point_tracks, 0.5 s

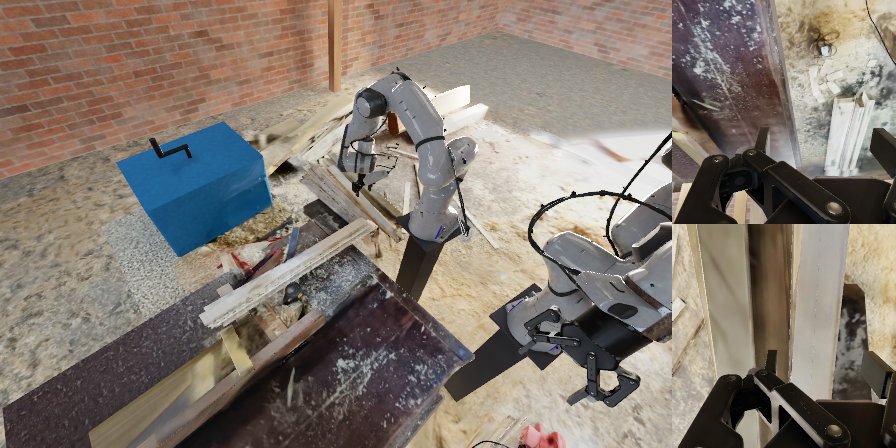R 152 -172 1663, 2 66 75, -85 41 -34, 77. L 364 266 525, -41 76 49, 52 64 -56, 89. Camera 967, 0 -65 -76
0: (364.6, 176.0, 1.574)
1: (370.5, 189.7, 1.680)
2: (356.2, 196.2, 1.647)
10: (601.8, 335.8, 0.466)
11: (573.5, 406.0, 0.495)
12: (516.9, 348.3, 0.556)

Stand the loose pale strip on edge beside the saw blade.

0: (364.2, 175.8, 1.581)
1: (369.8, 189.2, 1.689)
2: (355.4, 195.6, 1.656)
